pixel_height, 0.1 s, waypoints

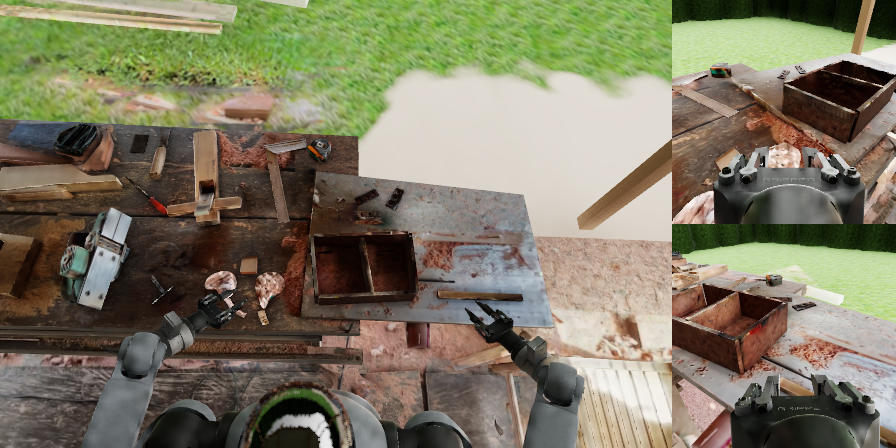R 416 1194 309, -46 47 76, 85 -1 52, 37. L -251 1168 332, 61 47 63, 73 -2 -69, 40. Camera 1321, 2 90 43, 100 -2 0

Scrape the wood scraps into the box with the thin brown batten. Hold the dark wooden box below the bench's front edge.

R488299113499485498499 L259286153505524495499
